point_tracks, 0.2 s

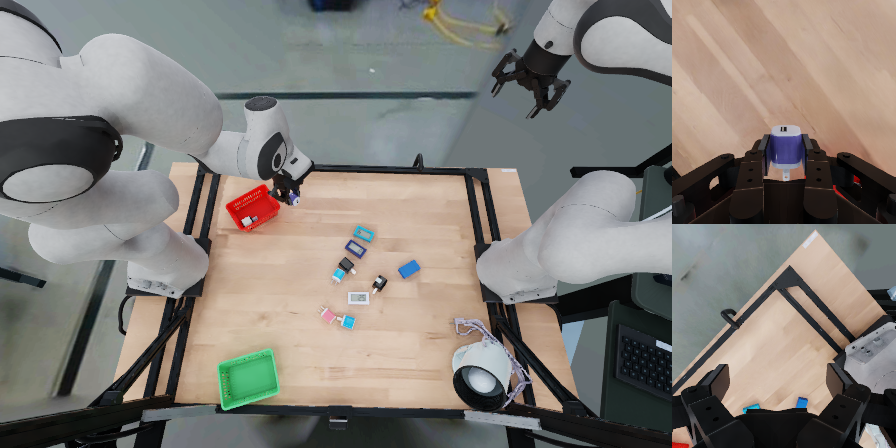R 405 -275 717, -1 41 91, 70 66 -28, 85. L -132 -82 940, 8 53 84, -61 69 -38, 27. Camera 930, 2 -41 -91
0: (545.5, 56.9, 0.608)
1: (493.5, 91.6, 0.732)
2: (532.8, 116.7, 0.702)
10: (283.1, 169.5, 0.839)
11: (286.9, 201.8, 0.931)
12: (297.3, 191.6, 0.949)

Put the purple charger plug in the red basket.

0: (545.6, 56.8, 0.607)
1: (493.6, 91.6, 0.732)
2: (532.9, 116.7, 0.702)
10: (276.9, 166.5, 0.838)
11: (285.9, 197.8, 0.931)
12: (289.1, 192.8, 0.941)
